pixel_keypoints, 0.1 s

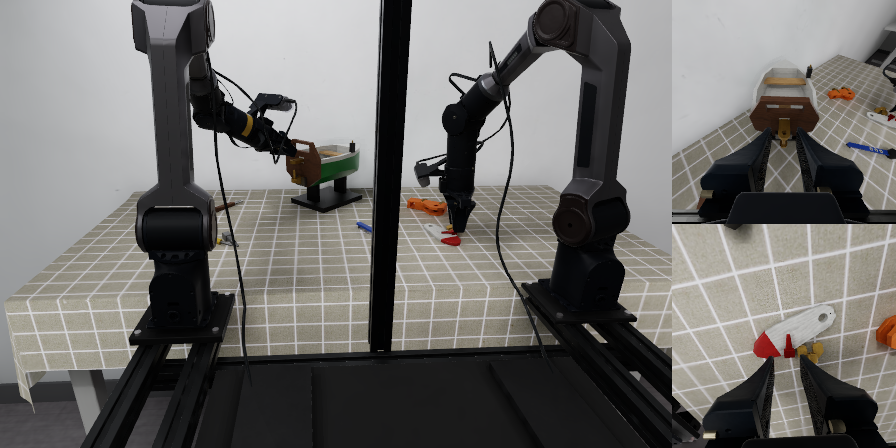R 257 -3 916, 6 91 40, 7 -41 91, 30. L -115 -172 1003, 58 23 78, 74 24 -62, 29. Camera 375, 0 -93 -37

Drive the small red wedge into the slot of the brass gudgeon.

R622423505620509510617496503 L413359500457392502445388498
